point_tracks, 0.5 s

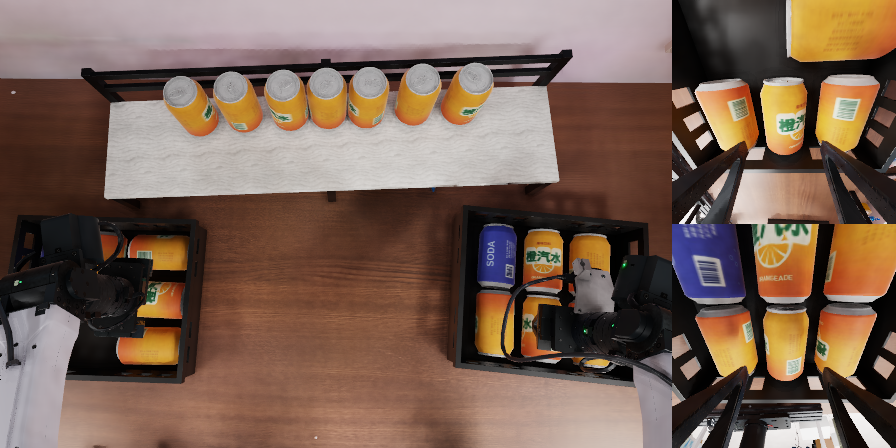R 366 171 714, 2 20 98, 99 11 -4, 78. L -324 124 733, 2 20 98, 5 -98 20, 75. Camera 849, -1 -19 -98
0: (604.3, 332.9, 0.596)
1: (530.7, 325.7, 0.716)
2: (591.8, 333.1, 0.712)
10: (103.3, 295.3, 0.616)
11: (146.0, 270.0, 0.743)
12: (138.1, 327.4, 0.724)

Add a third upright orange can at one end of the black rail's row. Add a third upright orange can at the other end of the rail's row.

0: (596.0, 333.4, 0.616)
1: (525.5, 326.1, 0.735)
2: (585.6, 333.4, 0.732)
10: (110.8, 296.8, 0.636)
11: (151.1, 272.2, 0.762)
12: (143.8, 327.4, 0.744)
